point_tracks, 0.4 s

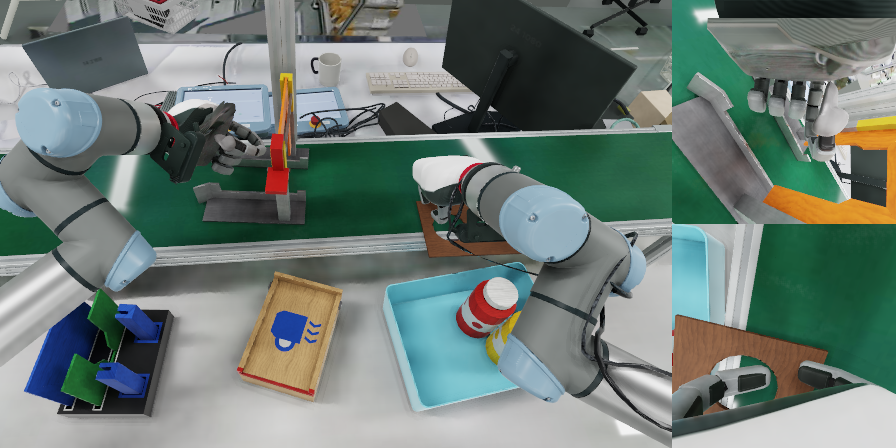R 188 -34 775, -5 56 83, -32 -79 51, 21, tips -26 101 205, -24 140 209, -33 93 138, -54 91 136, -77 93 132. L -138 -140 747, 91 26 34, -21 -44 88, 0, tips 4 121 187, 7 137 191, 21 107 130, 41 110 127, 63 116 119. Camera 825, 5 -56 -83
0: (447.6, 165.7, 0.675)
1: (434.9, 214.8, 0.764)
2: (425.7, 198.9, 0.785)
3: (-0.026, 0.101, 0.205)
4: (-0.024, 0.140, 0.209)
5: (-0.033, 0.093, 0.138)
6: (-0.054, 0.091, 0.136)
7: (-0.077, 0.093, 0.132)
10: (200.2, 129.8, 0.707)
11: (263.9, 149.5, 0.756)
12: (264.4, 152.3, 0.739)
13: (0.004, 0.121, 0.187)
14: (0.007, 0.137, 0.191)
15: (0.021, 0.107, 0.130)
16: (0.041, 0.110, 0.127)
17: (0.063, 0.116, 0.119)

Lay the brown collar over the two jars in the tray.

0: (448.4, 162.9, 0.671)
1: (436.2, 213.7, 0.759)
2: (425.5, 195.1, 0.783)
3: (-0.026, 0.102, 0.205)
4: (-0.024, 0.139, 0.208)
10: (200.2, 129.8, 0.706)
11: (264.0, 149.5, 0.756)
12: (264.4, 152.3, 0.739)
14: (0.007, 0.136, 0.191)
